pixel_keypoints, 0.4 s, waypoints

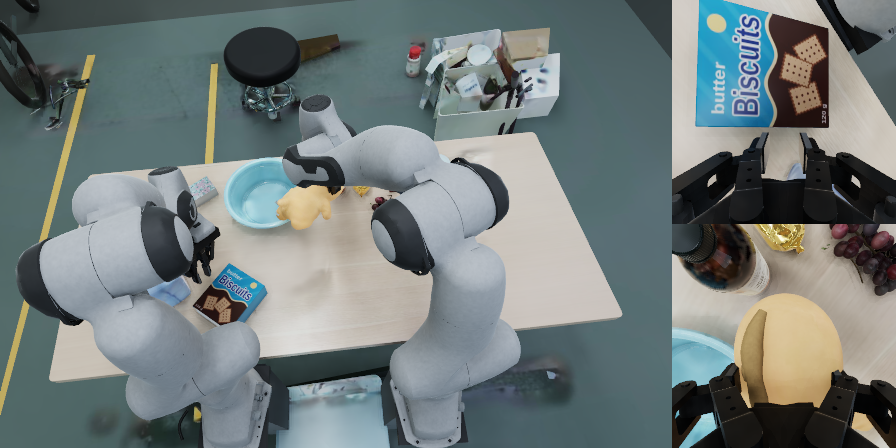R -38 -113 1213, 2 49 87, 66 64 -38, 66. L -380 142 1163, 10 82 56, -53 52 -67, 28. Camera 1176, -2 -49 -87

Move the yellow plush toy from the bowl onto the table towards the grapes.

R503412505499441499508457510 L354524500359583498374566502
